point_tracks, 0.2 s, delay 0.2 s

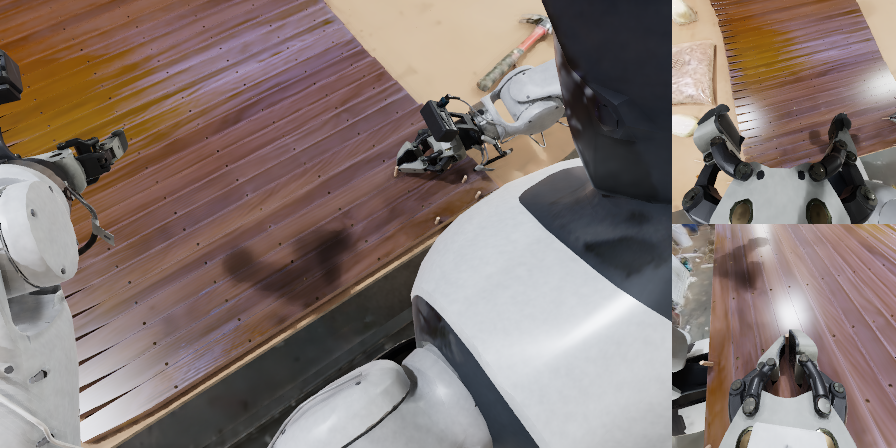R 120 -106 899, -87 44 23, -31 -85 42, 4. L -311 -82 561, -26 -41 87, 95 -29 14, 120. Camera 807, 1 -45 -89
0: (462.3, 135.2, 0.872)
1: (404.0, 171.7, 0.894)
2: (399.1, 161.2, 0.904)
10: (35.5, 189.2, 0.456)
11: (126.2, 136.2, 0.571)
12: (0.8, 169.4, 0.551)

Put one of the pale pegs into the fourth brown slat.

0: (461.7, 137.2, 0.877)
1: (403.5, 172.7, 0.901)
2: (399.3, 163.9, 0.910)
